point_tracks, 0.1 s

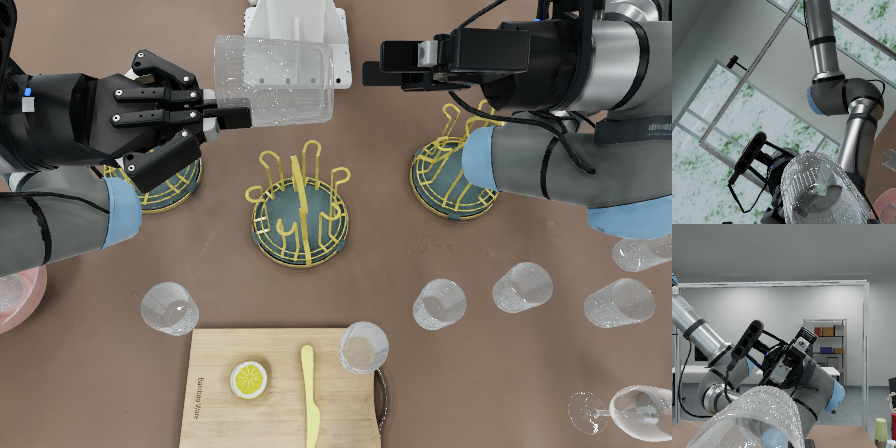R -85 -94 366, 99 -8 11, 12 91 -39, 8. L 28 -134 366, -100 3 -9, -9 -19 98, 88. Camera 815, 7 -41 -91
0: (87.0, 121.4, 0.354)
1: (235.4, 100.4, 0.372)
2: (236.3, 126.8, 0.361)
10: (505.5, 66.3, 0.376)
11: (360.1, 75.4, 0.419)
12: (381.5, 53.1, 0.313)

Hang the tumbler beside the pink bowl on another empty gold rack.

0: (87.0, 121.4, 0.354)
1: (235.5, 103.9, 0.370)
2: (236.2, 123.1, 0.362)
10: (477.6, 79.1, 0.390)
11: (339.7, 86.4, 0.432)
12: (353.4, 69.1, 0.327)
